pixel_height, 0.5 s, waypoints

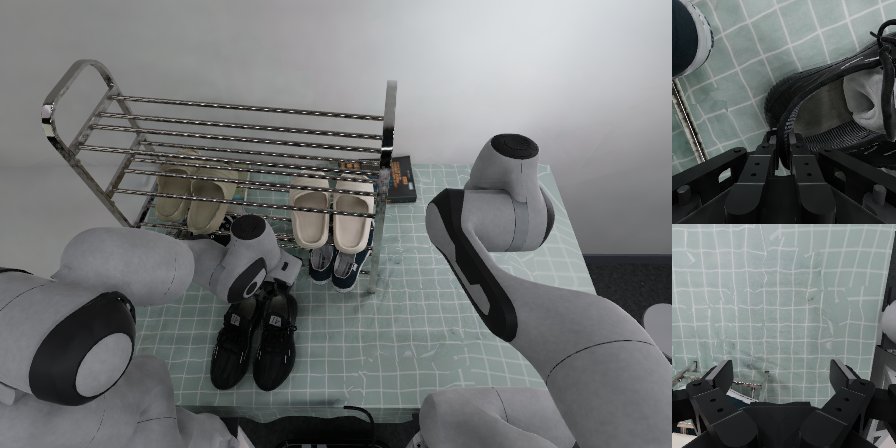R 262 759 428, 0 100 1, 2 1 -100, 85. L -176 987 441, 3 100 3, -37 4 -93, 7. Camera 1091, -1 83 55, 100 1 0

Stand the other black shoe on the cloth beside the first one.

L276290088500500500493
